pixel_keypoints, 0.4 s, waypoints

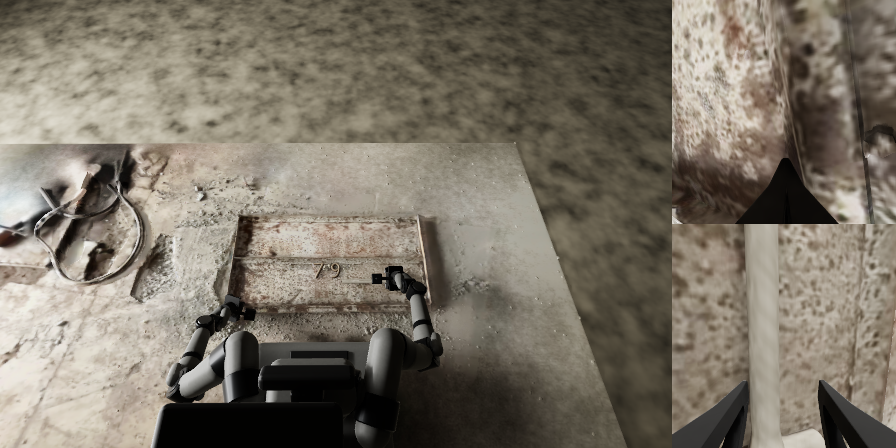R 222 236 1523, -30 14 94, -2 -99 14, 44. L -399 336 1483, 26 -3 97, -19 98 8, 0. Camera 1464, 1 -51 -86

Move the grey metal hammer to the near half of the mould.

R567584492555598492554572494 L392630500407622500408615500
